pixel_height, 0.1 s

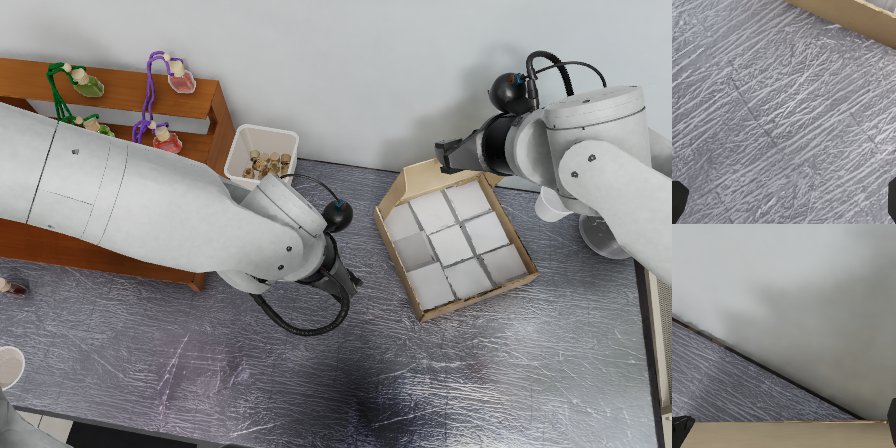R 184 568 383, -19 80 57, 95 0 32, 81. L -11 676 239, 21 95 21, 71 0 -70, 82. Camera 815, 0 91 41, 100 0 0

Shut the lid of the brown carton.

R476170230494500499501 L328264140500500500501
